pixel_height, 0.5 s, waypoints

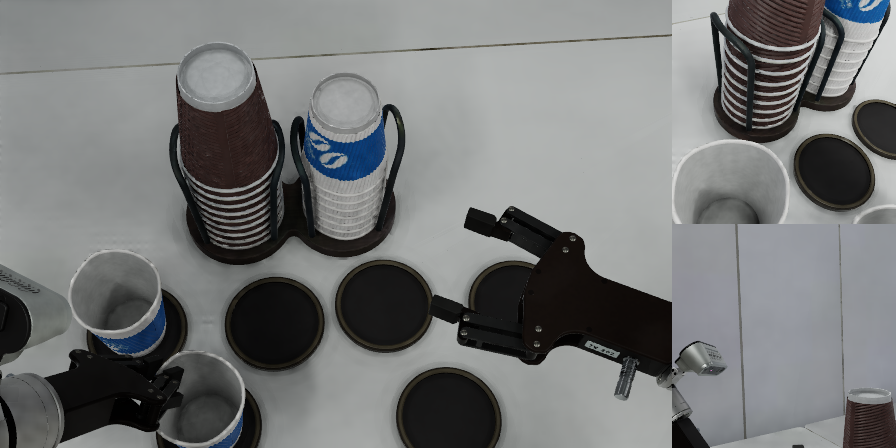R 88 534 253, -92 0 39, 39 0 92, 63. L -142 687 230, 43 77 46, 85 -17 -50, 14. Camera 782, 0 88 47, 100 0 0

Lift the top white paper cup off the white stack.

R463258248498503497501 L157370107500500500502
